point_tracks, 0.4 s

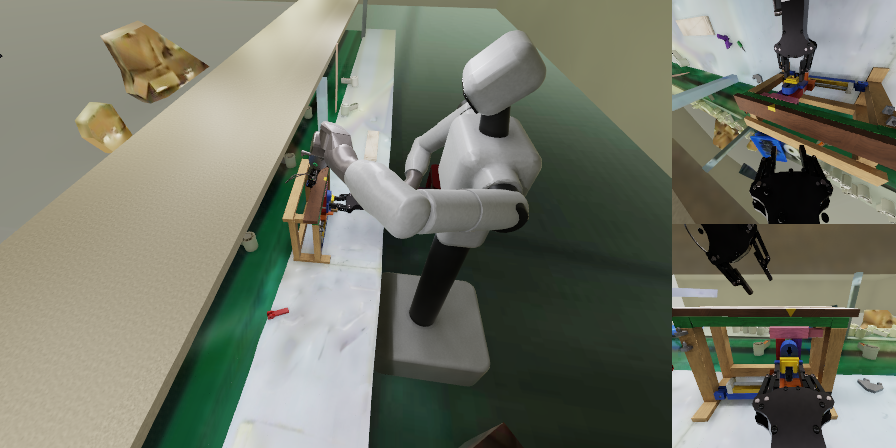R -3 -85 1179, -99 -8 7, 10 -70 70, 33. L -87 -157 1031, -26 20 95, -12 96 -23, 41. Camera 906, 0 -70 -71
0: (366.2, 204.2, 1.171)
1: (334.4, 206.5, 1.161)
2: (335.9, 197.5, 1.198)
10: (317.3, 163.8, 0.917)
11: (308.9, 185.9, 1.024)
12: (311.4, 169.1, 1.038)

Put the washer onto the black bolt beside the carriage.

0: (366.0, 204.7, 1.173)
1: (334.7, 204.1, 1.174)
2: (335.3, 200.7, 1.188)
10: (317.3, 163.7, 0.918)
11: (308.9, 185.9, 1.024)
12: (311.5, 169.0, 1.038)
